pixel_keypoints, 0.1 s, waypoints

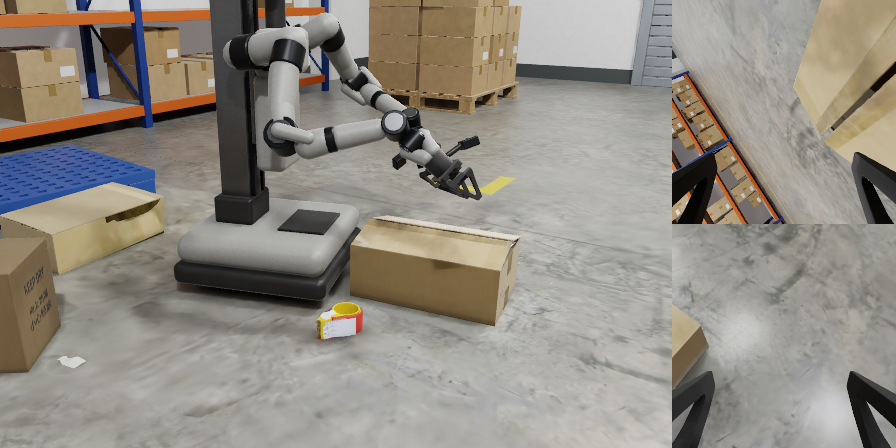R 329 -71 1516, 74 67 10, 7 7 -99, 89. L 300 -145 1864, 25 81 -54, 12 53 84, 89. Base. Camera 877, 0 -94 -34

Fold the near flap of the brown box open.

R599407500628456498640457503 L586380495598441497596410496 B500500500
